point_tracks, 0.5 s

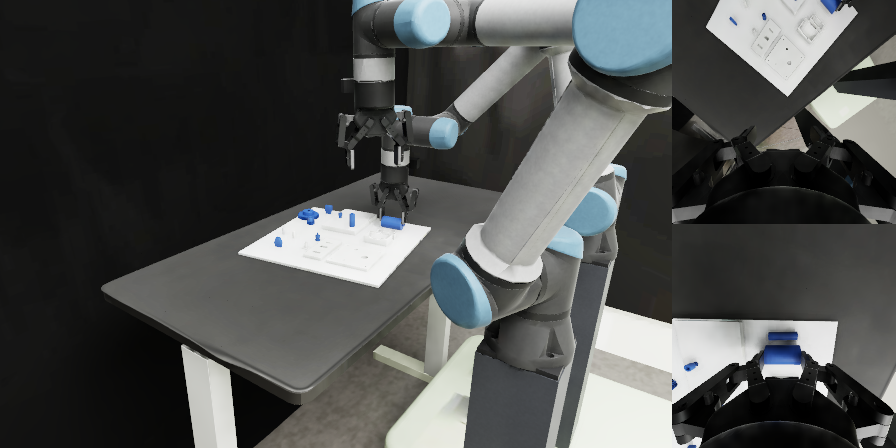R 159 -20 1381, 1 93 37, 89 16 -42, 55. L 75 -117 954, 3 94 34, 98 -10 19, 85. Camera 527, 0 -93 -37
0: (394.4, 175.6, 1.337)
1: (380.4, 215.0, 1.396)
2: (405.5, 219.1, 1.365)
10: (374.3, 99.9, 0.913)
11: (400.5, 161.4, 0.964)
12: (348.4, 165.7, 0.944)

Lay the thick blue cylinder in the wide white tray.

0: (391.8, 168.6, 1.311)
1: (384.3, 210.1, 1.362)
2: (396.1, 211.9, 1.347)
